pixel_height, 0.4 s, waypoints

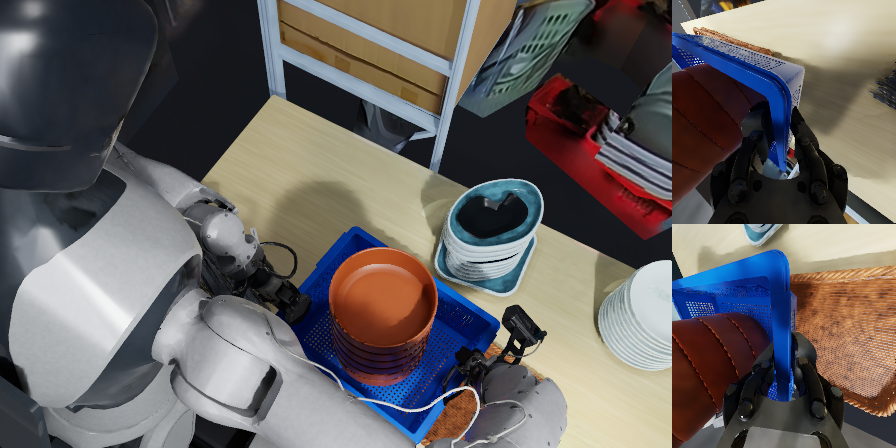R 228 1141 349, -17 82 55, 68 50 -54, 11. L -72 1146 441, 54 79 -29, -63 61 49, 15. Camera 1277, 0 88 48, 100 0 0

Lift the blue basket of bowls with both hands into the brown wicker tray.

R516395128500502501489 L347340129502502499485
